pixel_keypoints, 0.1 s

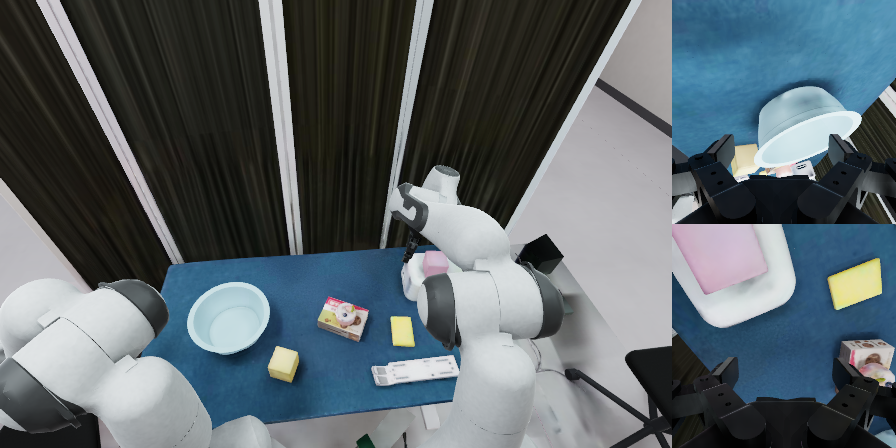R 241 92 1151, -18 72 67, -36 58 -73, 85. L -539 335 978, 63 22 75, -18 -89 41, 85. Camera 1106, 2 -69 -72

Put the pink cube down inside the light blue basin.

R598501502587522506586558501 L264678500313650499311702502
